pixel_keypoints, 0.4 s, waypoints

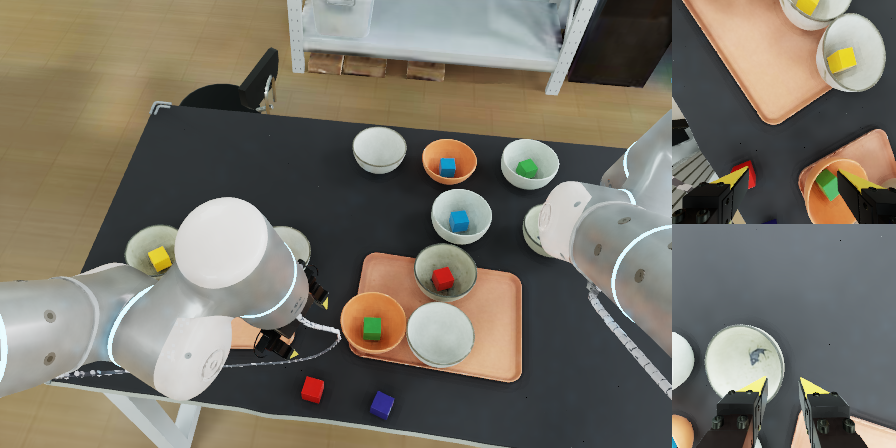R 420 33 1003, -1 36 93, 4 93 -36, 25. L -47 161 886, 15 36 92, 52 -82 23, 81. Camera 940, 0 -58 -82

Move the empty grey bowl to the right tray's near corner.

R761493507730515505734545507 L364578518411566515375650516
